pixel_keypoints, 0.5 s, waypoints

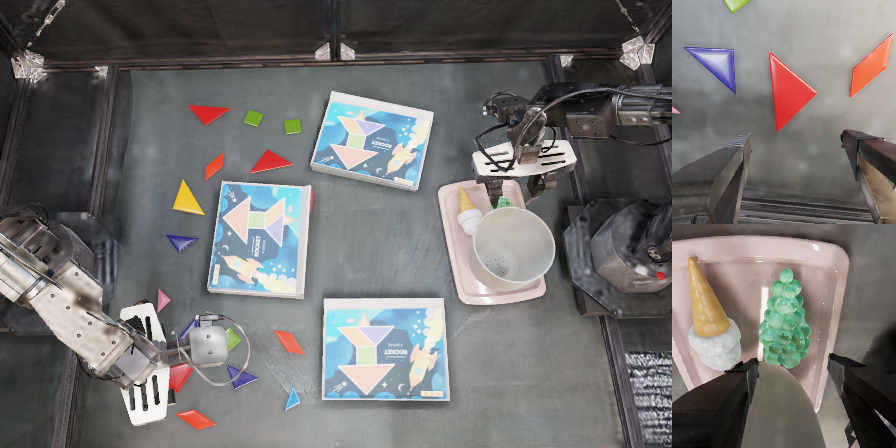R 290 -41 935, 5 53 85, 99 -12 2, 45. L -257 216 822, -1 37 93, 24 90 -36, 62. Camera 918, 0 -37 -93

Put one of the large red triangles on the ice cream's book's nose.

R704362436659433449703425450 L308705542335761538328681536
